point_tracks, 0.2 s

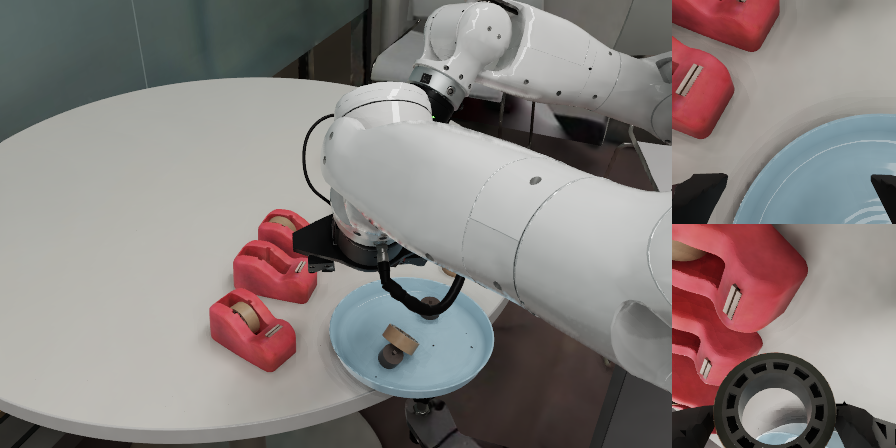R 41 -22 887, -50 87 -1, 78 45 44, 41. L 27 48 769, -7 38 92, 99 -6 10, 56. Camera 562, 0 -82 -57
0: (414.2, 126.1, 0.888)
1: (349.8, 195.6, 0.874)
2: (385.6, 217.4, 0.901)
10: (373.5, 226.5, 0.658)
11: (394.0, 264.4, 0.772)
12: (326.6, 268.7, 0.765)

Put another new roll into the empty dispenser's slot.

0: (389.2, 127.8, 0.879)
1: (338.2, 206.6, 0.871)
2: (351.2, 213.9, 0.877)
10: (368.3, 223.3, 0.654)
11: (399.3, 270.7, 0.761)
12: (331.4, 269.1, 0.763)
